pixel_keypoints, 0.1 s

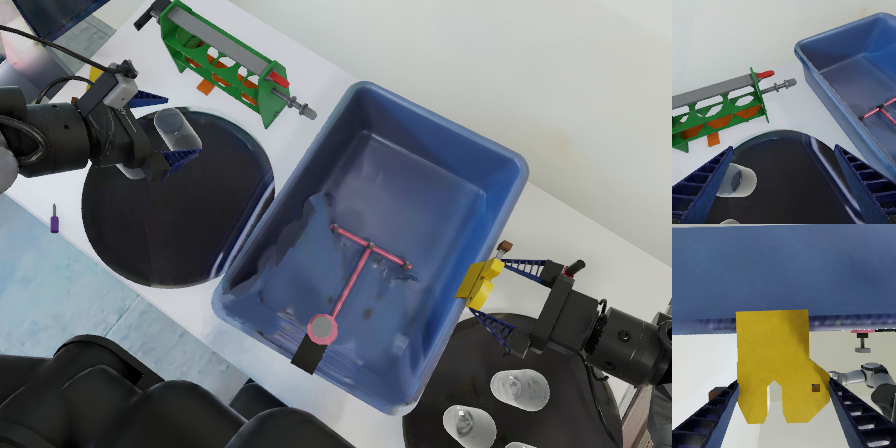R 236 98 749, -80 -35 48, -50 83 -24, 85. L -246 -154 752, 67 -27 69, 56 80 -22, 103. Camera 935, 0 -27 -96

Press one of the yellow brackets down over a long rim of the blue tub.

R726645510657568503640621516
